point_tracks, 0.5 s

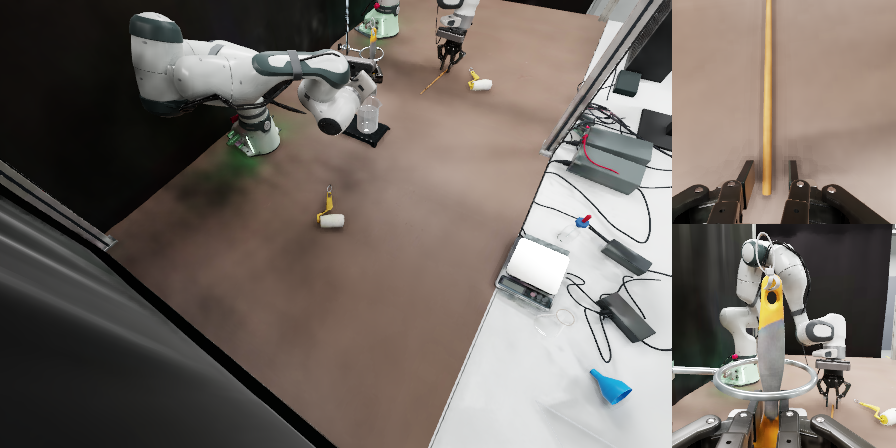R 121 -549 1032, 40 -78 48, 91 31 -26, 17. L 529 -755 1467, -11 69 72, -76 -53 39, 32. Camera 868, -6 -54 -84
0: (358.7, 82.6, 0.974)
1: (366.4, 62.2, 1.037)
2: (376.8, 64.1, 1.028)
10: (454.9, 40.5, 1.381)
11: (440.4, 66.6, 1.477)
12: (450.0, 70.1, 1.457)

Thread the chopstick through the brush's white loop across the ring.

0: (358.7, 82.7, 0.974)
1: (368.7, 62.8, 1.035)
2: (374.3, 63.8, 1.030)
10: (455.5, 42.4, 1.385)
11: (441.0, 68.2, 1.482)
12: (450.7, 71.8, 1.461)
